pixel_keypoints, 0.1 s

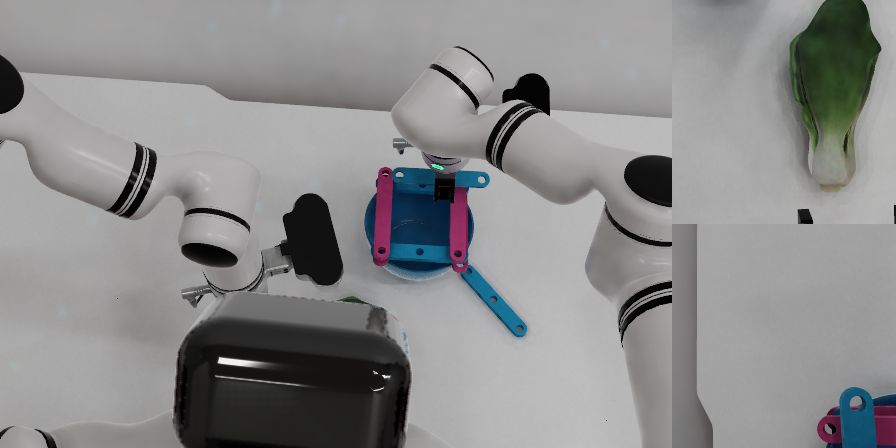R 138 -60 1057, 11 16 98, -6 99 -16, 21. L -100 125 1000, -2 40 92, 25 89 -38, 61. Camera 1055, 0 -47 -88

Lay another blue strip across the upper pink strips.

R602389504601408503599440505 L409608500424706499410606501
